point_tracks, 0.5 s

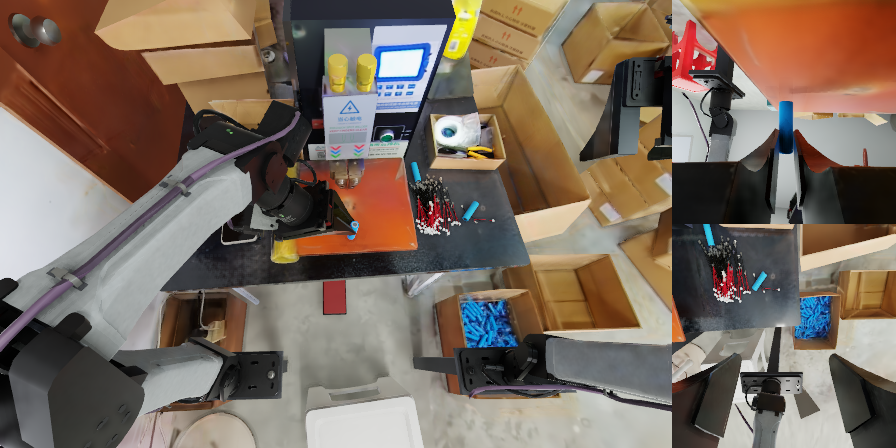R 378 -97 404, -1 -8 100, 100 -1 1, 87. L 17 6 522, 50 39 77, 5 -90 43, 13. Camera 642, 1 -40 -92
0: (746.4, 129.5, 0.284)
1: (583.4, 150.2, 0.403)
2: (663.8, 149.7, 0.405)
10: (305.6, 194.3, 0.429)
11: (346.4, 218.6, 0.529)
12: (345.7, 236.4, 0.514)

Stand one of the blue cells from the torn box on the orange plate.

0: (746.4, 129.6, 0.284)
1: (583.4, 150.3, 0.403)
2: (663.8, 149.8, 0.405)
10: (306.3, 198.5, 0.443)
11: (345.8, 223.7, 0.541)
12: (345.4, 234.2, 0.533)
